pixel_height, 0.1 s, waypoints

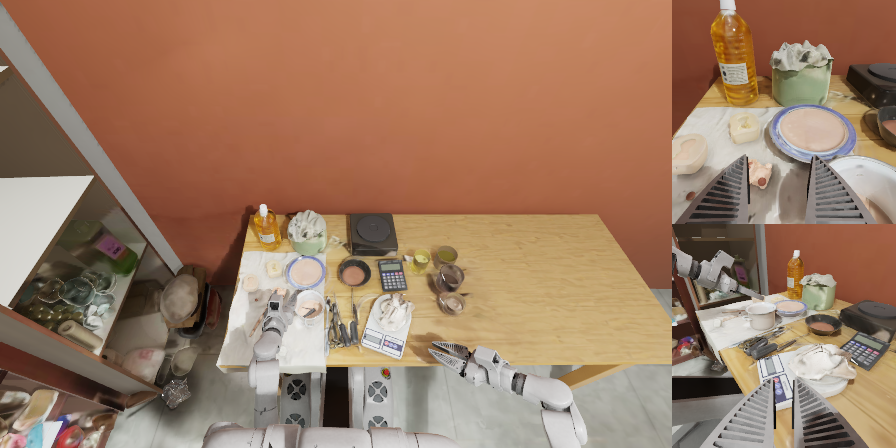R 325 1065 349, -71 47 52, 59 0 81, 19. L -200 1139 586, 3 51 86, 100 0 -3, 69. Camera 1241, 0 77 64, 100 0 0

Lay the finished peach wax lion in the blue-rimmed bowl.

R434349174500500500501 L282294089498488499499
